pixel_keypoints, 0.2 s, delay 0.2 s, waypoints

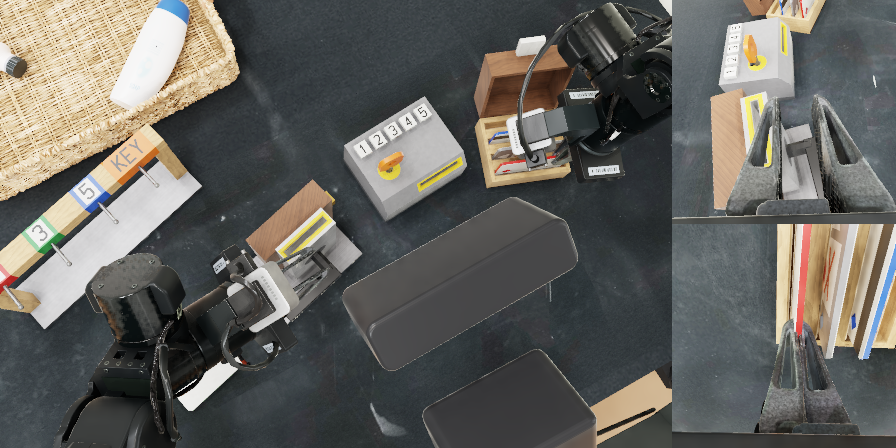R 277 -83 794, -16 25 95, -14 -96 23, 4. L -26 42 641, 73 -46 50, 54 84 -1, 23. Camera 817, 0 -21 -98

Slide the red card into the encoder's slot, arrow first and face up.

R795322444736399453732376452 L374660501487593500462533500
